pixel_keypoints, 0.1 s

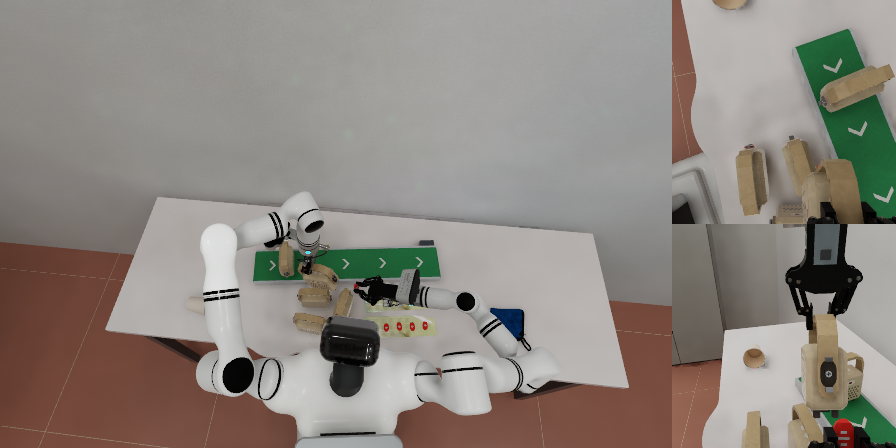R 71 195 1199, -84 -4 54, 34 -81 47, 17. L -77 130 1185, -5 47 88, 32 -83 46, 22. Camera 1398, -2 -49 -87

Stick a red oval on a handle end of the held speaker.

R559602499521598500523588494 L474540500476560496473568504
